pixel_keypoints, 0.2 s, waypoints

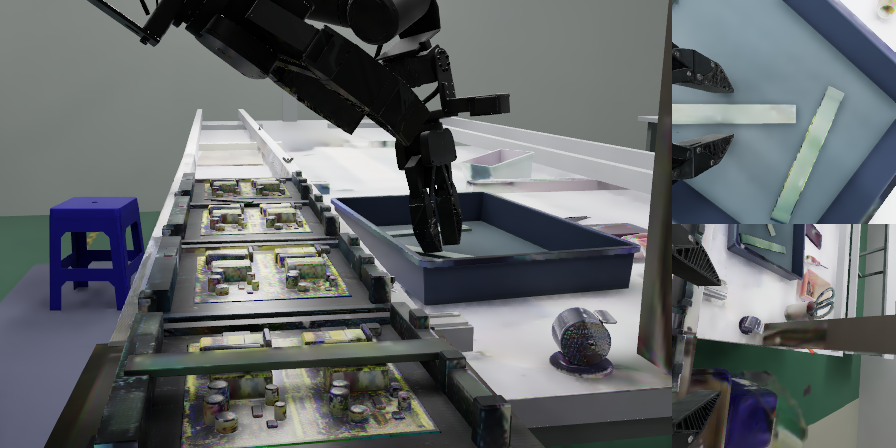R 51 -60 498, 78 52 35, 29 18 -94, 108. L 148 27 988, 18 98 8, -58 17 -79, 51. Camera 254, 0 -98 -21

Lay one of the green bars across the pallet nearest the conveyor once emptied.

L590407501593541503614527499
